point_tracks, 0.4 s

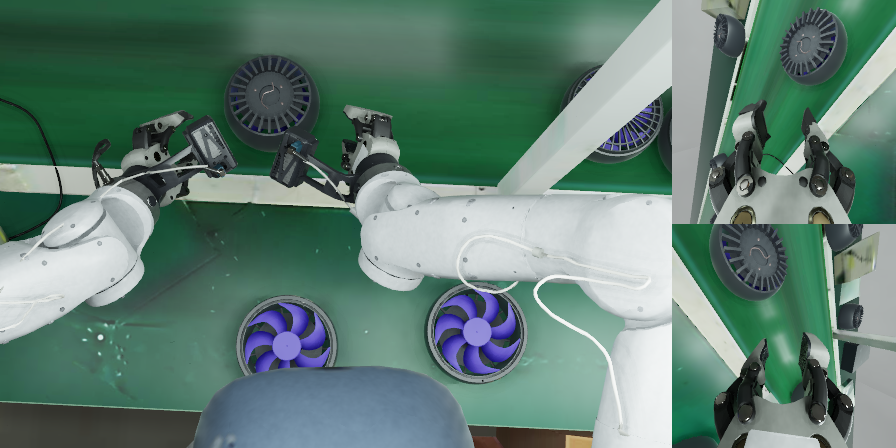R 27 -126 1188, -21 -57 79, 33 -81 -49, 44. L -198 -115 1185, 29 -60 75, 43 78 46, 45. Camera 1288, 0 -16 -99
0: (379.0, 175.7, 1.092)
1: (348.1, 148.2, 1.203)
2: (364.7, 106.1, 1.172)
10: (143.3, 188.7, 1.096)
11: (196.6, 156.3, 1.200)
12: (171.3, 115.5, 1.171)

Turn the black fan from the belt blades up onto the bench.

0: (380.3, 161.2, 1.124)
1: (343.9, 122.7, 1.224)
2: (353.4, 82.9, 1.181)
10: (143.3, 170.0, 1.128)
11: (197.6, 129.8, 1.223)
12: (179.7, 90.5, 1.181)
